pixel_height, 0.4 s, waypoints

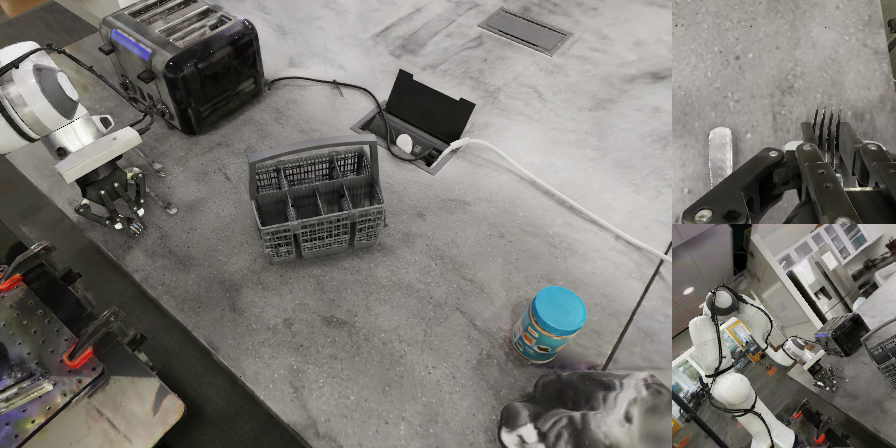R -379 733 549, 36 86 -36, -70 0 -71, 23. Camera 750, 0 80 60, 100 0 0

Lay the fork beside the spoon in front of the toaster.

R134226021500501500516
